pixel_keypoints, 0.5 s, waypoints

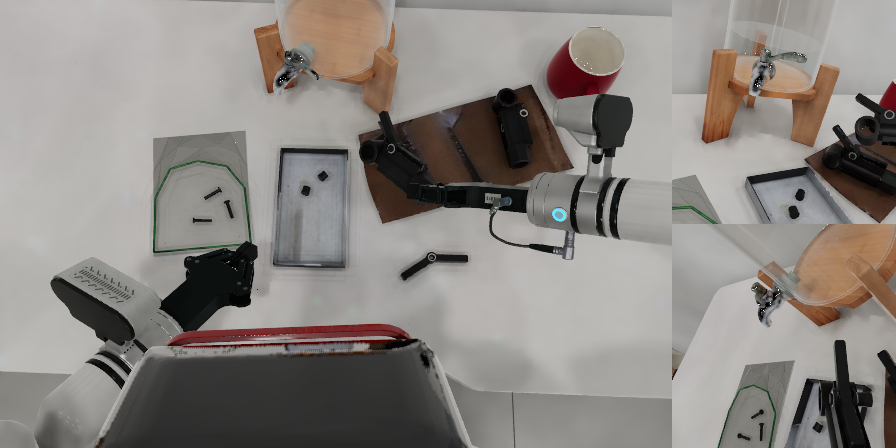R 108 -39 703, -73 -11 67, 68 -9 72, 30. L -105 34 705, 52 -53 67, 85 38 -36, 1. Camera 796, 0 -29 -96

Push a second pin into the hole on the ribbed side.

R708485576630430600642423558 L343638500420548500406537500
